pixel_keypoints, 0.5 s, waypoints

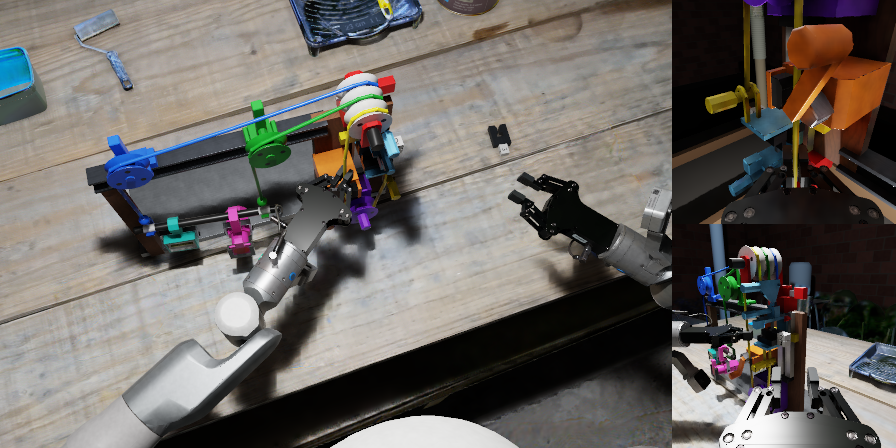R 262 -47 866, -86 -51 3, 50 -80 33, 23. L 12 -70 910, 55 -78 31, -84 -50 21, 5. Camera 1067, 0 -39 -92

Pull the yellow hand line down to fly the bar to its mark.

R762516500680470499694430501 L463527503504427502515437503
